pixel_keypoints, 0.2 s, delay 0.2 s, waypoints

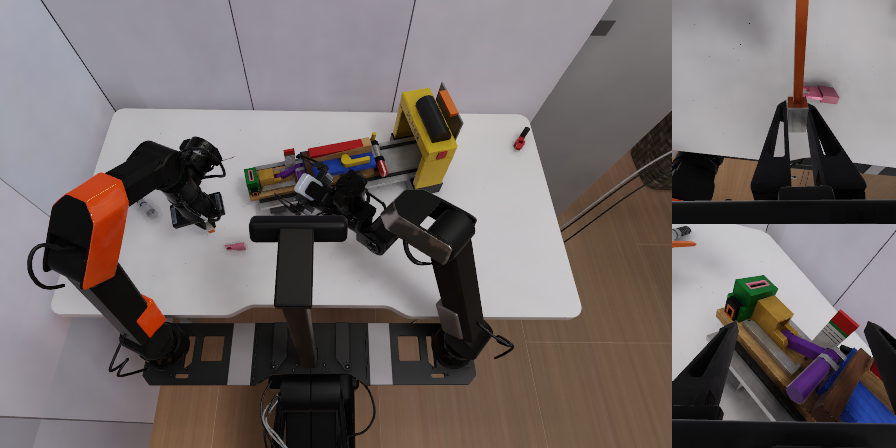R -103 -105 912, -79 -50 36, 53 -85 -1, 97. L -282 2 900, 4 41 91, 95 -29 9, 13. Camera 896, 2 -46 -89

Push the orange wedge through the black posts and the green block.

R508463510452464510477393503 L381471498402506497393510499
